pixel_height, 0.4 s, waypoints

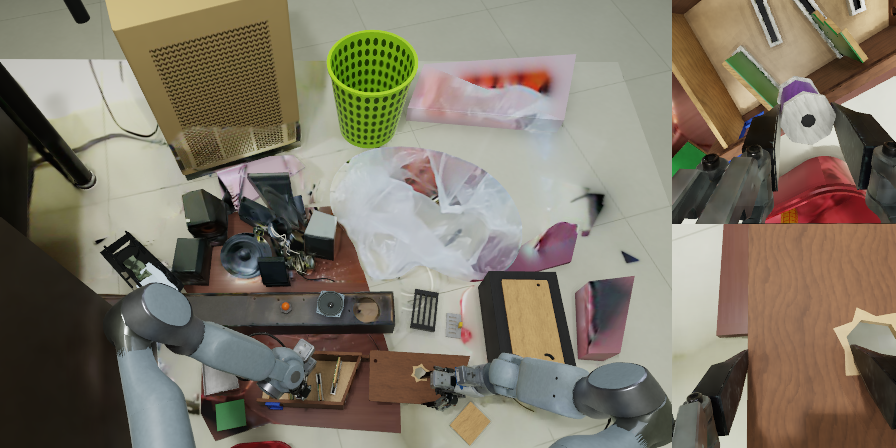R 222 1410 240, -57 82 2, 5 0 100, 69. L -125 1384 237, 4 100 1, 84 -3 -54, 31. Camera 1528, -1 88 48, 100 2 0

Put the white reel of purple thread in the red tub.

R423391119500500500482 L283410144500500510490
